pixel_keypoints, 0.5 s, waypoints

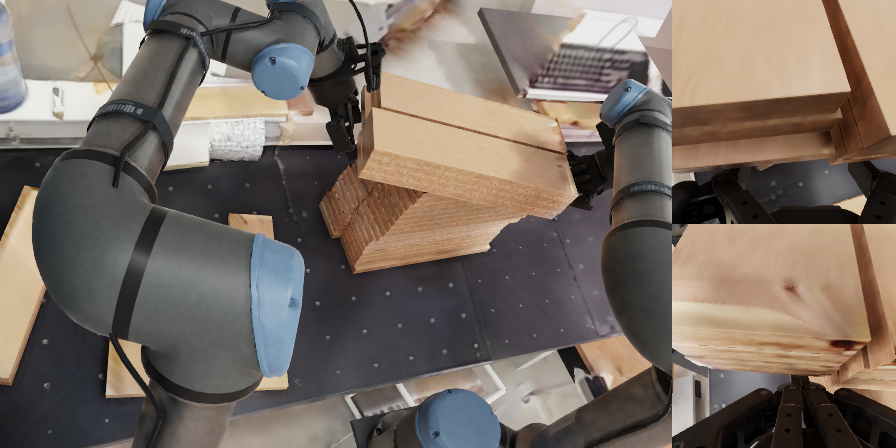R 384 -57 1079, -84 34 41, -7 -83 55, 1. L 38 -149 1016, 34 59 73, -9 80 -60, 86. Camera 1007, 32 -54 -78

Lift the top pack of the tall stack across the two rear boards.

R757420482692462483689449483 L485299475508409479513346476
